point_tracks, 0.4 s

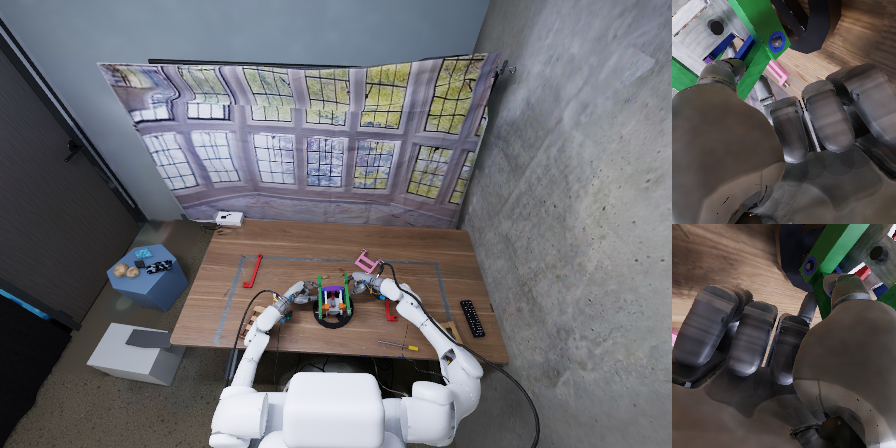R 49 314 1333, -53 73 43, 8 55 -83, 13, tips -49 -157 229, -47 -177 229, -23 -147 130, -4 -151 127, 16 -156 123. L -71 317 1314, 89 33 31, -7 -58 81, 13, tips -65 155 220, -65 177 221, -30 149 127, -9 149 125, 11 154 120. Camera 1293, 1 -65 -76
0: (361.4, 274.8, 1.281)
1: (346.2, 289.0, 1.346)
2: (347.0, 294.3, 1.319)
3: (-0.049, -0.157, 0.229)
4: (-0.047, -0.177, 0.229)
5: (-0.023, -0.147, 0.130)
6: (-0.004, -0.151, 0.127)
7: (0.016, -0.156, 0.123)
10: (295.9, 286.4, 1.277)
11: (320.3, 290.5, 1.328)
12: (320.5, 296.1, 1.301)
13: (-0.065, 0.155, 0.220)
14: (-0.065, 0.177, 0.221)
15: (-0.030, 0.149, 0.127)
16: (-0.009, 0.149, 0.125)
17: (0.011, 0.154, 0.120)

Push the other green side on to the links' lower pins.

0: (360.7, 276.1, 1.276)
1: (345.6, 291.1, 1.337)
2: (346.1, 294.4, 1.321)
3: (-0.049, -0.157, 0.230)
4: (-0.047, -0.176, 0.229)
10: (295.9, 286.4, 1.277)
11: (320.3, 291.6, 1.323)
12: (320.4, 294.9, 1.306)
